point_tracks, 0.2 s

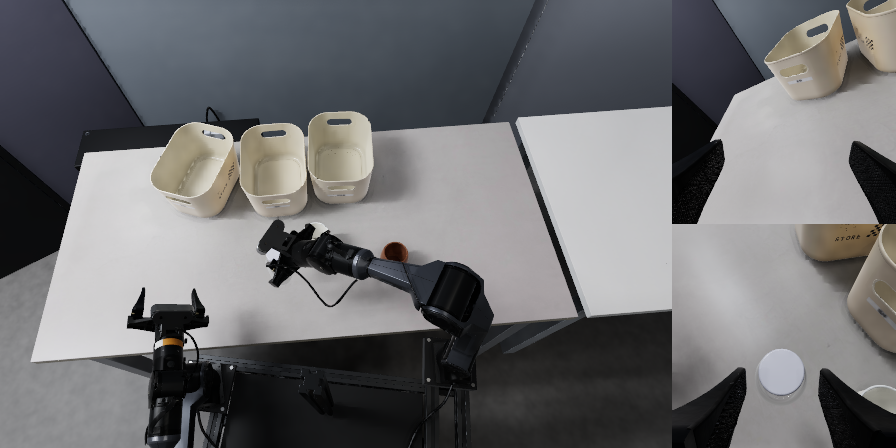R -138 74 979, -56 8 82, 48 -78 41, 57. L -380 163 932, -28 -69 67, 87 10 47, 100. Camera 1062, -2 -46 -89
0: (303.5, 253.7, 0.881)
1: (269.7, 268.0, 0.963)
2: (287.0, 242.0, 0.995)
10: (169.8, 341.9, 0.853)
11: (196.6, 295.9, 0.961)
12: (140.4, 294.7, 0.904)

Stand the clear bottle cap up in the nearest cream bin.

0: (299.8, 255.6, 0.900)
1: (266.7, 268.6, 0.983)
2: (283.2, 243.8, 1.013)
